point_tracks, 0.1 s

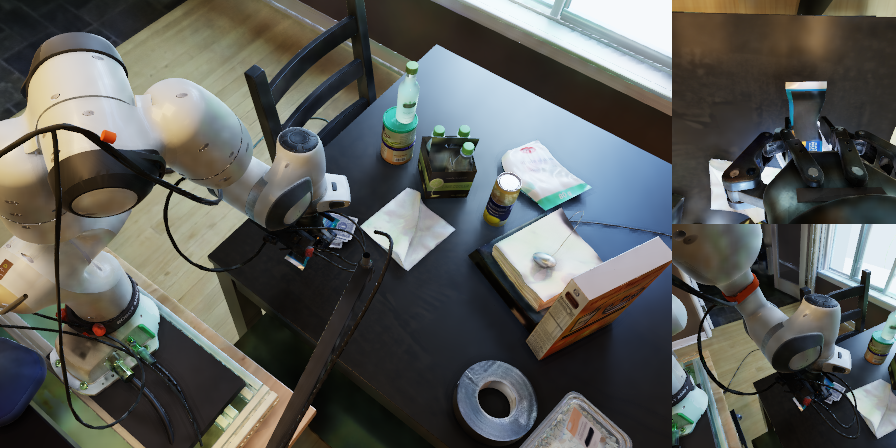R -60 44 1283, 0 55 84, -80 -50 33, 44. Camera 1171, 0 -54 -84
0: (306.3, 213.3, 1.182)
1: (320.2, 251.5, 1.272)
2: (297.5, 236.6, 1.293)

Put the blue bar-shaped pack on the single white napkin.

0: (306.9, 214.2, 1.180)
1: (313.4, 247.2, 1.277)
2: (304.8, 241.5, 1.285)
